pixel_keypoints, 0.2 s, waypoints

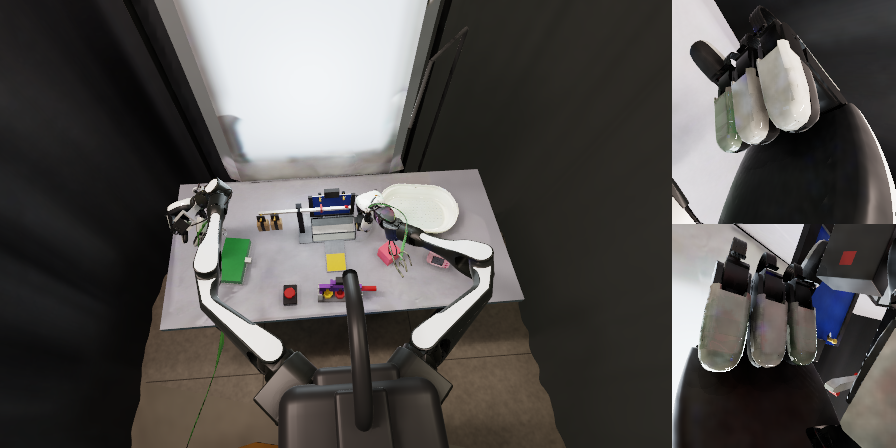R 98 -12 1318, -50 48 72, 10 86 -50, 37, tips 33 100 73, 36 40 80, 25 72 2, 41 69 -11, 56 66 -23. L -493 59 1178, 10 82 56, -90 -17 40, 35, tips 28 -104 74, 31 -47 81, 11 -76 7, 25 -76 -5, 40 -76 -18. Camera 1219, 1 -50 -87

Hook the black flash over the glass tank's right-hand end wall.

R543470503524492495525498509t500500500 L343482500349524502363528498t500501500i500500500
